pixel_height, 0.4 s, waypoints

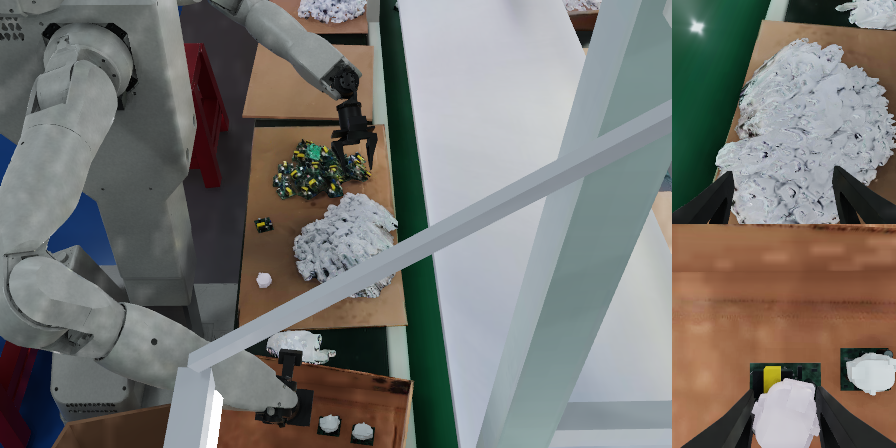R -90 1312 759, 6 90 44, 99 0 -13, 38. L 53 1223 1370, 14 61 -78, -98 0 -17, 62. Camera 1386, 0 72 69, 100 0 0

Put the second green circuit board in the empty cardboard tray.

R292415045500499500494 L358167163500500500501
